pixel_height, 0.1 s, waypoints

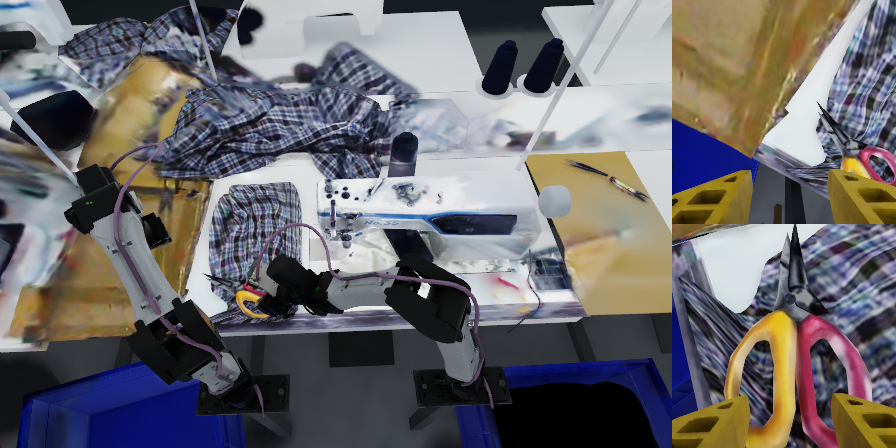R -197 906 388, -70 66 26, 34 -1 94, 42. L -413 716 419, -18 94 28, 85 0 53, 40. Camera 976, -2 84 55, 100 2 0

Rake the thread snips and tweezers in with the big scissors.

R262292069499500500499 L149245260499499499499
